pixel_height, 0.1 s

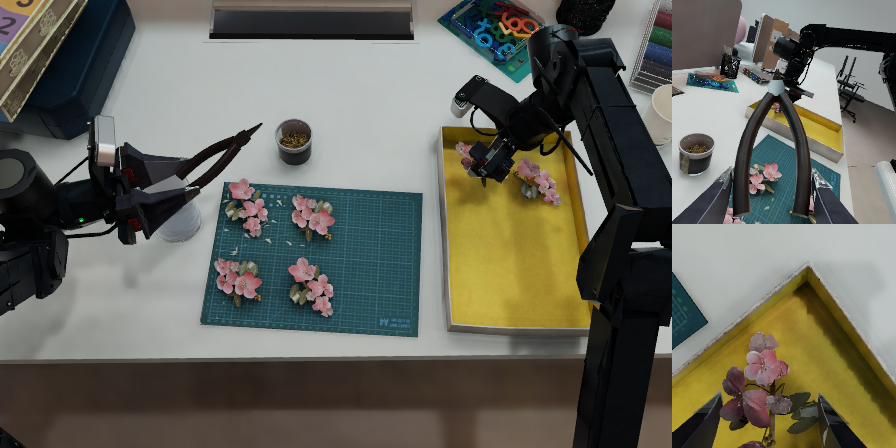R 233 790 485, -33 94 8, 62 15 77, 59. L -171 665 378, 95 0 30, 28 -32 -90, 49. Camera 851, 1 90 43, 100 -2 0

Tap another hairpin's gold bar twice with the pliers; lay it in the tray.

R486162048499510483487 L173177187502497500481
